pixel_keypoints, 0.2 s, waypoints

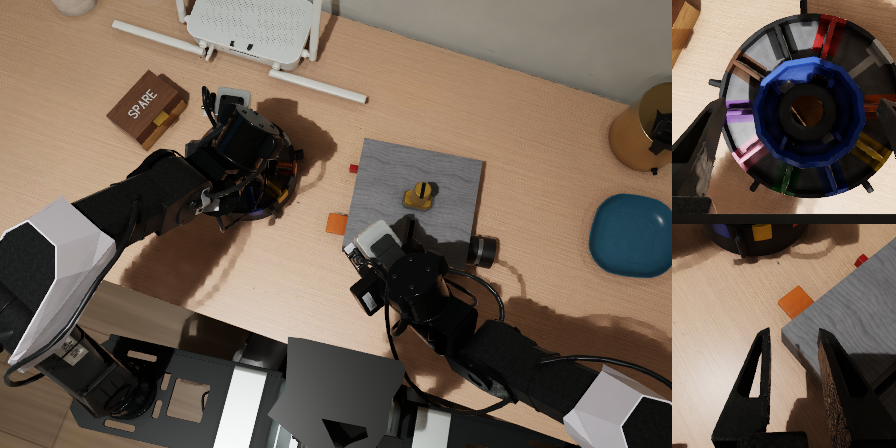R 34 34 817, -51 -47 73, 78 -61 15, 27. L -144 -107 864, -2 -37 93, 99 13 8, 94. Camera 929, 0 -22 -98

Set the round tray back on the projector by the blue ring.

R604623473533567476562531477 L395438502443395500361388496
